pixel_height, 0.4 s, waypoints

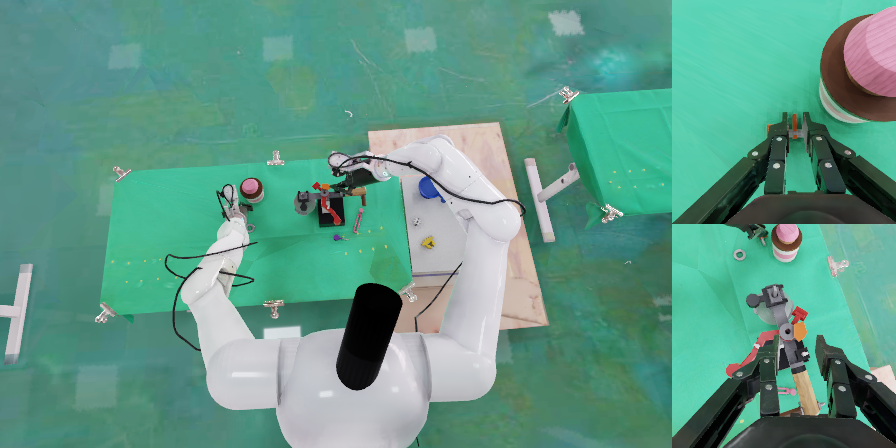R -1 1066 482, -53 82 21, 25 -9 96, 36. L -389 1376 515, -21 80 56, 96 7 27, 15. Camera 1415, 0 95 30, 100 0 0

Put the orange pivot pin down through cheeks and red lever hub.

R337170388475542519501 L239205040500500500499
